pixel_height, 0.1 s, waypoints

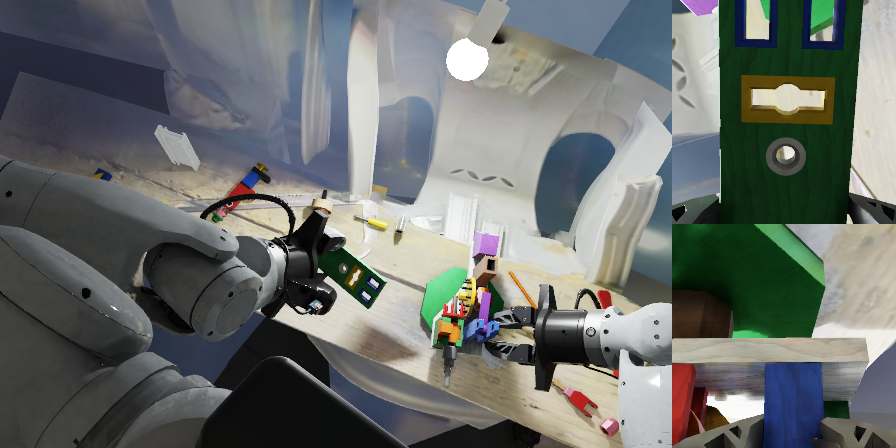R 231 875 131, -70 70 12, -17 0 -99, 22. L -9 750 213, 48 82 31, -47 54 -70, 46. Camera 972, 0 94 33, 100 0 0

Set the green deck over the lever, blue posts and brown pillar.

R488333096500498500478 L395260218501538522454
